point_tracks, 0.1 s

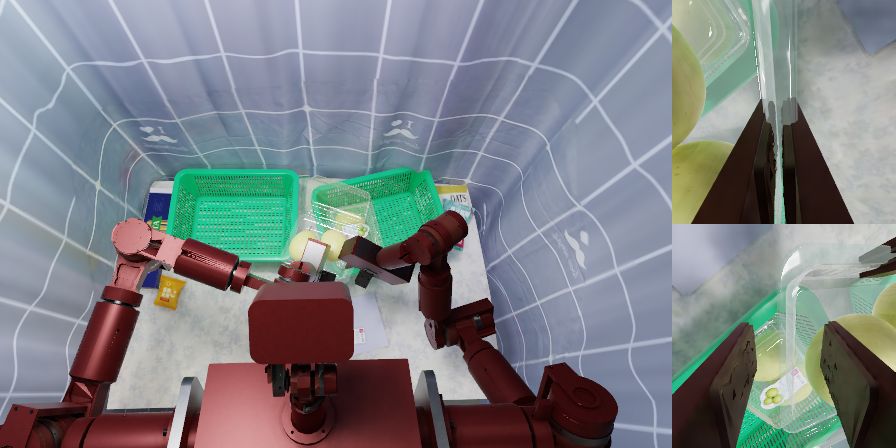R 47 100 1032, -36 20 91, -86 -44 -25, 29. L -48 114 1062, 9 9 99, -33 94 -6, 2. Camera 1187, 2 -35 -94
0: (379.6, 260.4, 0.923)
1: (365.1, 271.3, 1.038)
2: (347.3, 262.6, 1.026)
10: (308.3, 272.6, 0.943)
11: (314.4, 276.0, 1.061)
12: (317.4, 267.4, 1.063)

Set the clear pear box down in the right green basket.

0: (378.2, 260.6, 0.928)
1: (363.2, 271.5, 1.042)
2: (347.1, 263.6, 1.032)
10: (307.6, 271.3, 0.944)
11: (313.7, 274.4, 1.062)
12: (316.5, 266.5, 1.063)
